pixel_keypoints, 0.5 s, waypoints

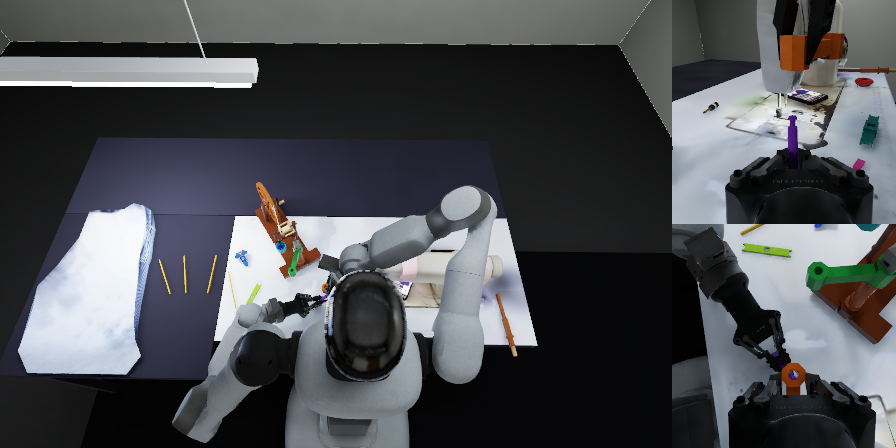R -35 229 1336, -31 40 86, 24 -85 48, 27. L -38 285 1436, 89 -15 44, 36 81 -46, 10. Camera 1427, 0 -50 -87

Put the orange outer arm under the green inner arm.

R501582500489599505491592496 L450620481479617497477610493
